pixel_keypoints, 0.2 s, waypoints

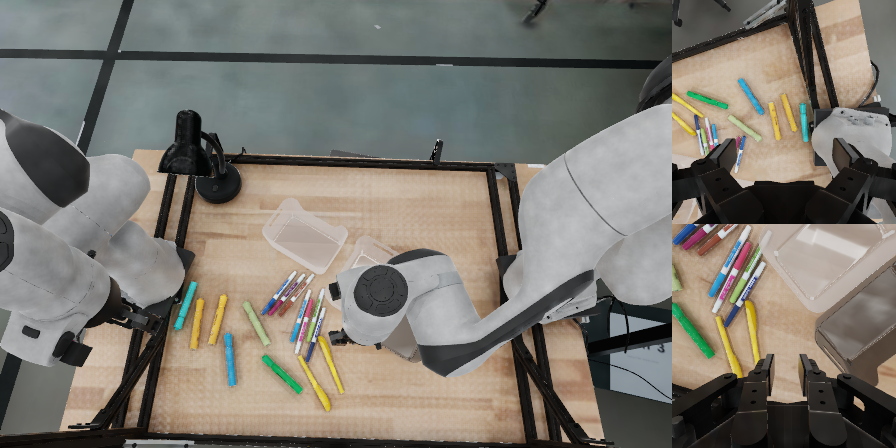R 48 227 843, -4 43 90, 95 -26 16, 23. L -334 149 666, -3 41 91, -94 -31 11, 85. Camera 1043, 2 -42 -91

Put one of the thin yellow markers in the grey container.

R500691570489709561509696562 L241617525252631520309660520
